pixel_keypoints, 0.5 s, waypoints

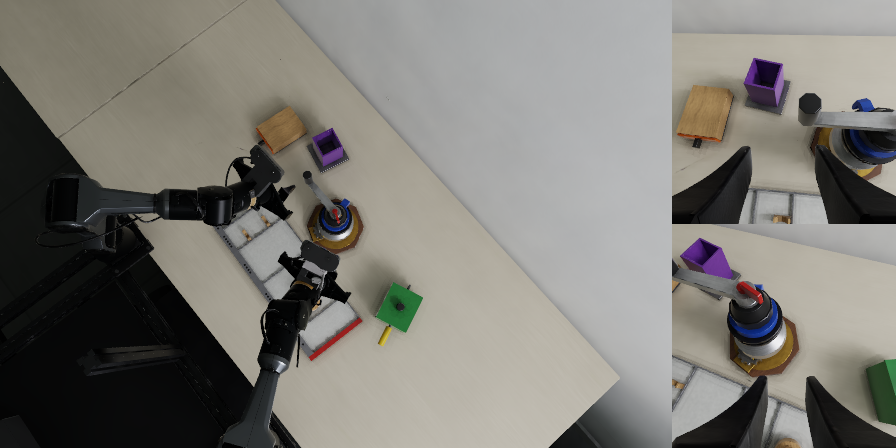R -21 83 1184, 33 -38 87, 85 52 -10, 27. L -119 -94 1203, 49 -29 82, 68 72 -15, 46. Camera 1387, 0 -20 -98

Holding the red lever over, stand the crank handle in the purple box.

R470595499484548499499563500 L425458496466453498448424497
